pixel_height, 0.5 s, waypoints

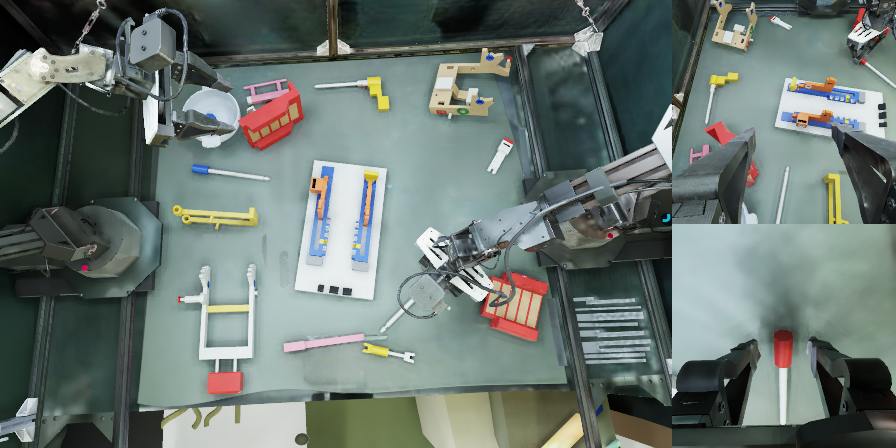R 192 846 114, -16 97 -16, 69 -1 -72, 39. L -166 562 328, 82 57 10, 13 -1 -99, 63. Camera 861, -1 97 26, 100 1 0

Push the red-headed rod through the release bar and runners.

R436277013501500499501 L226108299500500500501
